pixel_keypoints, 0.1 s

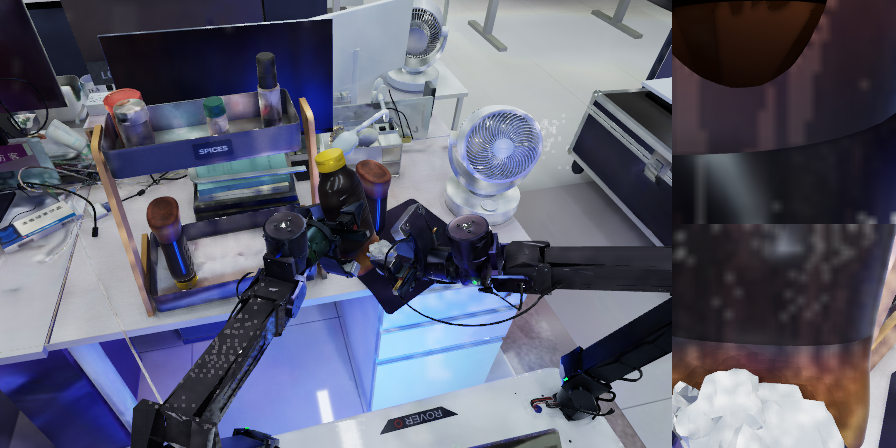R 85 57 840, -80 -10 60, 53 -59 61, 44. L 17 -34 820, 54 -57 62, -79 -9 60, 56. Camera 867, 0 -73 -69

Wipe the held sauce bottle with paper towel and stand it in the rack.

R603533477539525496544515465 L471532502502470486517473516
